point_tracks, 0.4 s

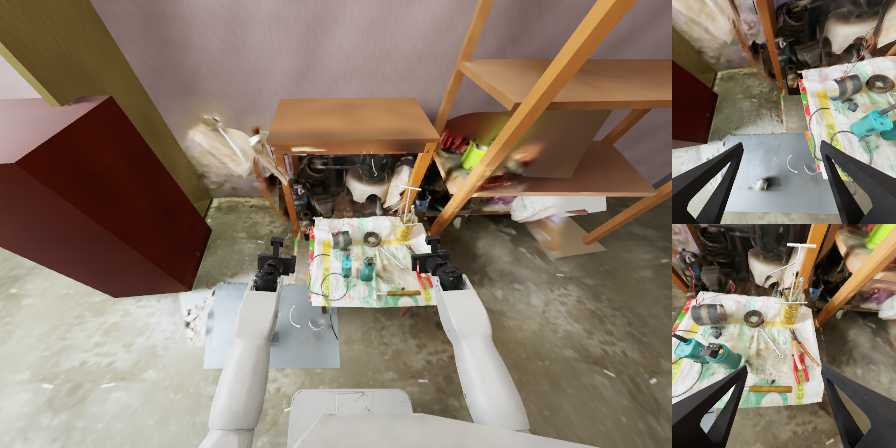R 348 121 835, 5 -22 97, 99 -11 -8, 89. L -221 132 844, -7 -19 98, 99 11 9, 89. Base. Camera 1059, 0 -63 -78
0: (437.3, 267.9, 0.718)
1: (410.6, 256.3, 0.839)
2: (439.1, 253.6, 0.831)
10: (273.4, 269.6, 0.727)
11: (294.1, 258.7, 0.849)
12: (266.1, 256.0, 0.839)
base: (0.000, 0.000, 0.000)

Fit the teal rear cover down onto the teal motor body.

0: (434.3, 271.6, 0.740)
1: (408.7, 259.8, 0.861)
2: (436.4, 257.3, 0.852)
10: (275.3, 273.3, 0.748)
11: (295.1, 262.2, 0.870)
12: (267.9, 259.6, 0.861)
